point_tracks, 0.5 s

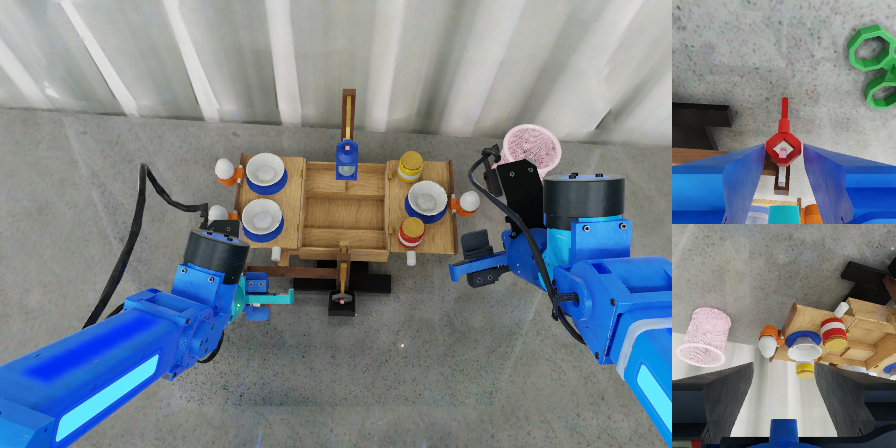R 193 19 654, -15 -15 98, -97 22 -12, 54. L -134 91 753, 7 -4 100, -100 0 7, 31. Camera 802, 1 -42 -91
0: (549.2, 262.3, 0.537)
1: (524.0, 233.3, 0.658)
2: (467.0, 246.9, 0.649)
10: (214.6, 306.4, 0.634)
11: (222.2, 289.4, 0.755)
12: (257.9, 289.6, 0.752)

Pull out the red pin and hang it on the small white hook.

0: (549.0, 262.4, 0.537)
1: (524.1, 233.3, 0.658)
2: (466.7, 247.1, 0.649)
10: (210.8, 309.1, 0.623)
11: (211.0, 291.7, 0.745)
12: (262.7, 291.6, 0.741)
